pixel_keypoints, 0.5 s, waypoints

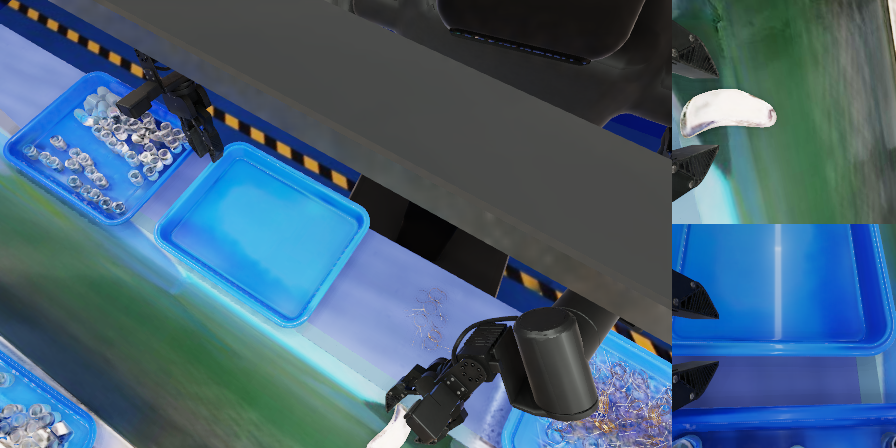R -282 -155 969, 14 70 70, -81 -33 49, 40. L 122 346 776, -37 68 64, -69 -66 30, 63. Camera 867, 0 -42 -91

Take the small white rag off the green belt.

R356327516386405512367393516 L599753510550773508581822512
